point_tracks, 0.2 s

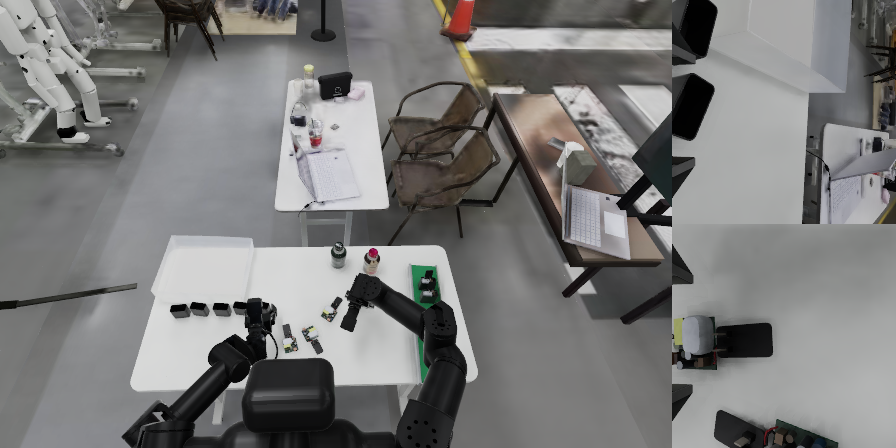R 93 295 1378, 8 34 94, -92 -33 20, 72. L -271 308 1313, -12 -35 93, 99 -9 10, 70. Camera 1307, 3 -62 -78
0: (359.6, 296.1, 1.266)
1: (371.6, 305.4, 1.369)
2: (349.0, 296.5, 1.387)
10: (259.2, 328.7, 1.202)
11: (274.0, 307.0, 1.318)
12: (249.2, 309.7, 1.309)

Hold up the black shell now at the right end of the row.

0: (357.7, 294.9, 1.268)
1: (370.6, 303.6, 1.371)
2: (347.4, 295.7, 1.390)
10: (259.1, 328.6, 1.202)
11: (274.1, 307.0, 1.318)
12: (249.1, 309.7, 1.309)
